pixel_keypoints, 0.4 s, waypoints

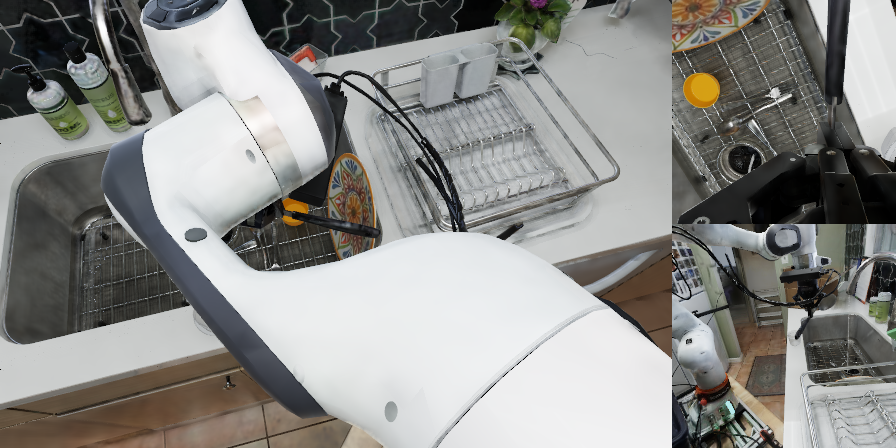R -87 -21 627, 7 42 90, -20 89 -40, 3. Camera 748, -2 -47 -88

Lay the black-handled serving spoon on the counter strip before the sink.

R291543455337571467335590470
